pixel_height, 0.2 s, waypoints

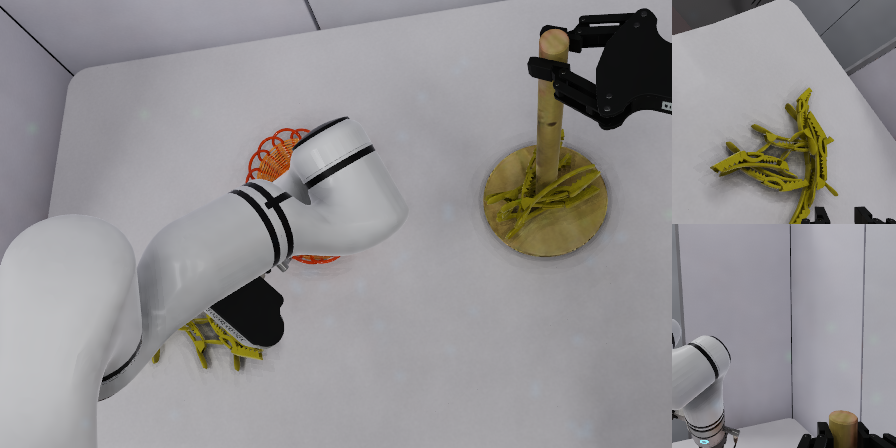R 42 541 322, -91 9 42, 42 0 91, 22. L -308 764 251, -61 79 9, -58 -53 62, 29. Camera 863, -21 92 34, 97 22 0

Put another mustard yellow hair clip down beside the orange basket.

R550053322500500500478 L217259099500500500499
